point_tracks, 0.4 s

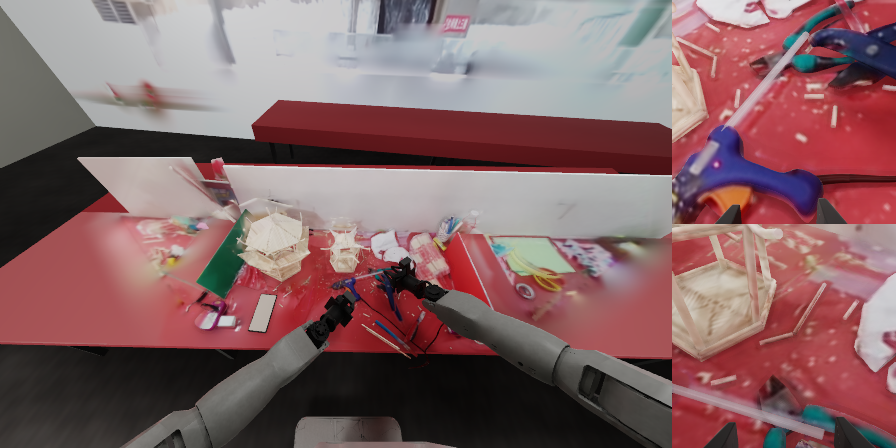R 227 198 902, -53 -28 80, 82 -38 42, 38. L 55 291 829, 55 -25 80, 73 61 -31, 29. Base. Camera 904, 0 -68 -73
0: (413.1, 285.1, 0.806)
1: (384.7, 274.1, 0.890)
2: (394.7, 267.5, 0.914)
10: (332.9, 317.4, 0.734)
11: (355.0, 303.4, 0.822)
12: (345.5, 294.4, 0.837)
base: (0.000, 0.000, 0.000)

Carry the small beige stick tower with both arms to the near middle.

0: (407.9, 282.5, 0.833)
1: (379.3, 271.8, 0.905)
2: (388.5, 264.3, 0.932)
10: (329.1, 314.6, 0.749)
11: (347.4, 294.8, 0.842)
12: (336.2, 288.7, 0.853)
